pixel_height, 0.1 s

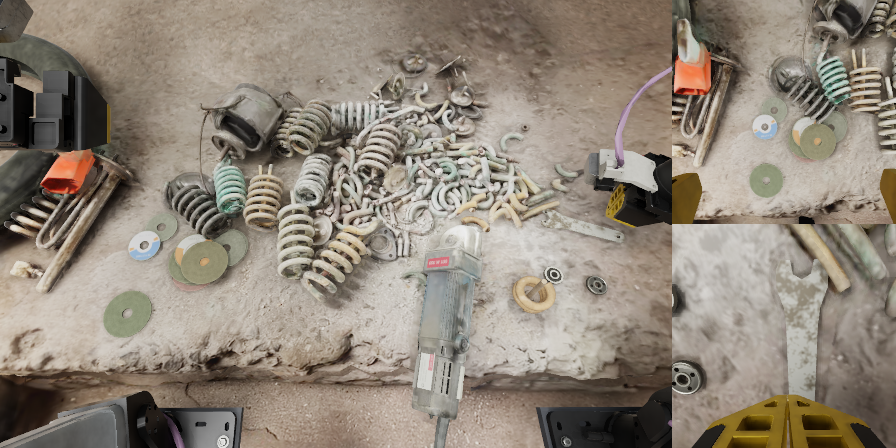R 438 505 272, -17 98 2, 31 3 95, 0. L -278 271 236, 1 90 44, 100 -1 0, 94. Camera 582, 0 89 45, 100 0 0

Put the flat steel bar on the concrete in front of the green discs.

R620208085510500502540 L041129310
